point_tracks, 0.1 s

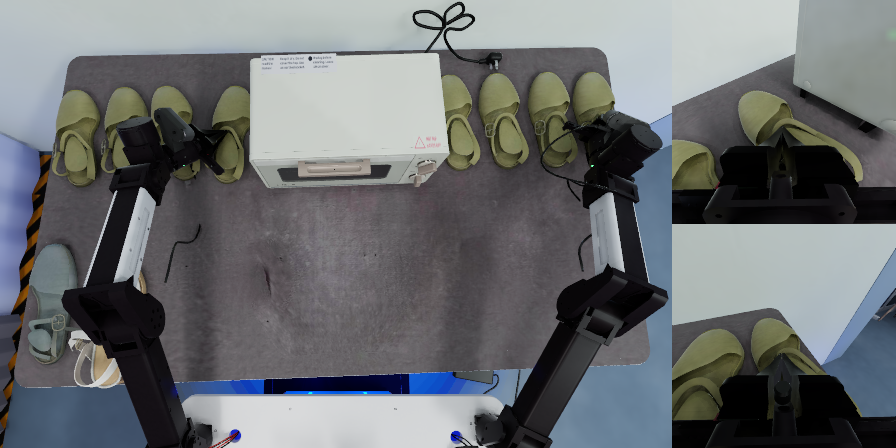R 621 -247 789, 36 -76 54, 92 39 -6, 0. L -263 -207 778, 59 -52 61, 72 69 -11, 0. Camera 761, 1 -18 -98
0: (604.6, 151.9, 0.724)
1: (596.8, 117.2, 0.790)
2: (605.1, 120.3, 0.789)
10: (176.5, 155.2, 0.705)
11: (225.3, 137.3, 0.777)
12: (219.4, 131.7, 0.779)

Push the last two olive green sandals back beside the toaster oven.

0: (610.9, 147.8, 0.704)
1: (600.2, 114.5, 0.774)
2: (608.7, 117.6, 0.773)
10: (170.1, 150.7, 0.681)
11: (221.2, 134.9, 0.757)
12: (215.3, 129.3, 0.760)
